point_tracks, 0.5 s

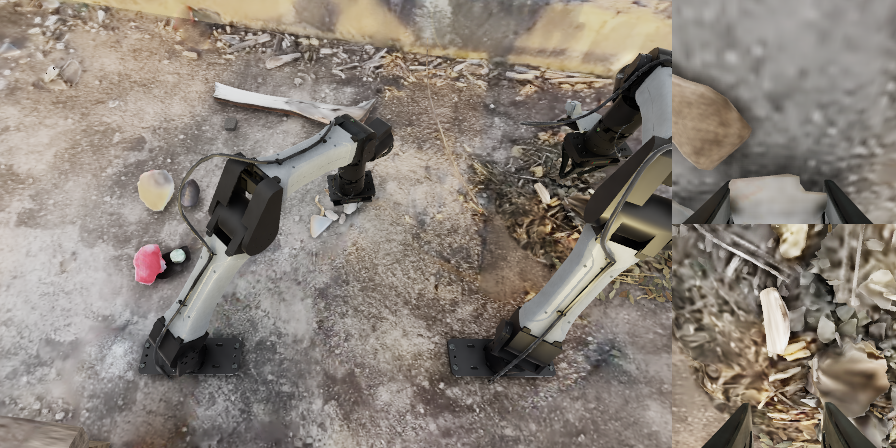R 507 -113 719, 3 47 88, 100 -8 1, 35. L 35 -48 828, 1 46 89, 99 -13 5, 41. Camera 733, -2 -46 -89
0: (610.9, 131.4, 0.613)
1: (559.7, 172.4, 0.719)
2: (584.9, 170.4, 0.719)
10: (351.4, 176.0, 0.721)
11: (362.2, 203.0, 0.829)
12: (337.7, 206.0, 0.826)

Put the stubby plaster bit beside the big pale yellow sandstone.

0: (603.4, 132.1, 0.615)
1: (553.3, 173.0, 0.720)
2: (578.3, 170.6, 0.721)
10: (333.0, 155.7, 0.677)
11: (345.6, 187.1, 0.785)
12: (322.5, 189.9, 0.782)
